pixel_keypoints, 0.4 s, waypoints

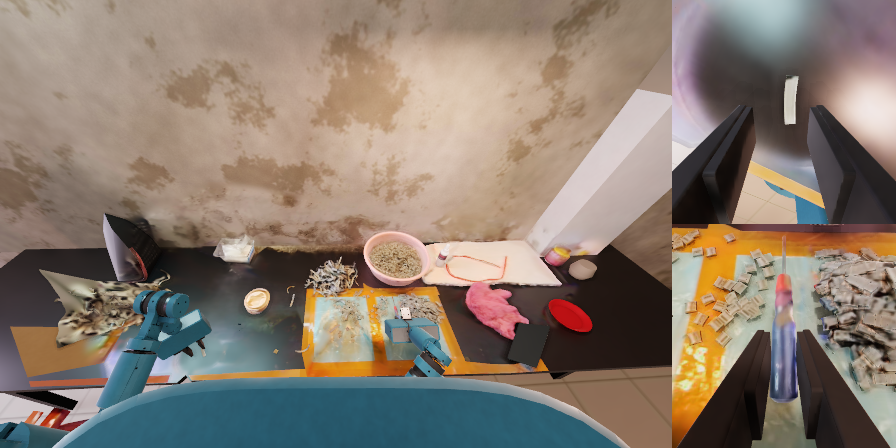R 228 344 818, -3 16 99, 100 -4 3, 14. L -466 415 761, 0 75 66, 79 -40 45, 29. Base. Camera 857, 0 -76 -65

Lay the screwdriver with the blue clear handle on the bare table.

R575658500560644500566643500 L348665501373680503354697498 B500500500
